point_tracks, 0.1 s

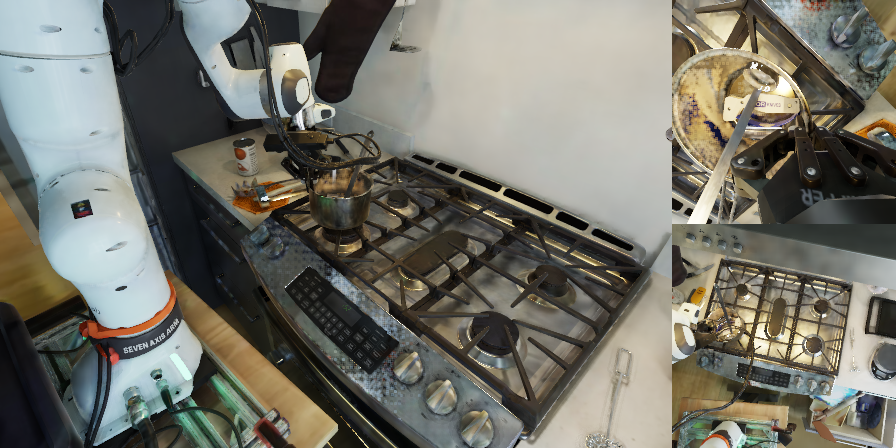R -66 -97 988, 13 82 55, -97 -1 23, 9. Camera 631, -2 -81 -59
0: (303.0, 144.5, 0.922)
1: (316.2, 187.2, 0.985)
2: (305.8, 187.4, 0.992)

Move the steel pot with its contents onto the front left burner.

0: (302.9, 142.6, 0.926)
1: (315.4, 184.8, 0.992)
2: (308.0, 185.1, 0.996)
